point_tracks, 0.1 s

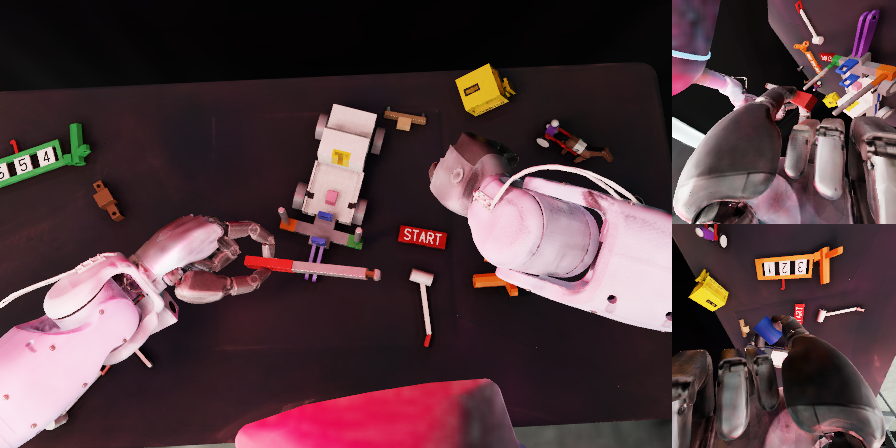R 184 -51 792, 38 -9 92, 56 81 -15, 24, tips -51 -72 198, -47 -105 199, -28 -75 101, -8 -76 93, 11 -84 84. L -89 52 771, 84 26 47, 10 -94 33, 10, tips -44 86 191, -43 104 190, -28 79 97, -7 80 91, 12 87 82. Camera 946, 0 -20 -98
0: (455.1, 189.3, 0.681)
1: (462.6, 173.3, 0.795)
2: (481.9, 199.2, 0.788)
3: (-0.051, -0.072, 0.198)
4: (-0.047, -0.105, 0.199)
5: (-0.028, -0.075, 0.101)
6: (-0.008, -0.076, 0.093)
7: (0.011, -0.084, 0.084)
10: (180.3, 241.6, 0.715)
11: (270.2, 252.7, 0.776)
12: (267.0, 274.8, 0.766)
13: (-0.044, 0.086, 0.191)
14: (-0.043, 0.104, 0.190)
15: (-0.028, 0.079, 0.097)
16: (-0.007, 0.080, 0.091)
17: (0.012, 0.087, 0.082)

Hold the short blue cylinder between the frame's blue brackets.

0: (448.9, 187.7, 0.674)
1: (462.0, 178.3, 0.787)
2: (471.1, 190.2, 0.784)
10: (180.2, 244.9, 0.718)
11: (270.1, 258.9, 0.776)
12: (268.1, 273.5, 0.769)
13: (-0.044, 0.085, 0.191)
15: (-0.028, 0.079, 0.096)
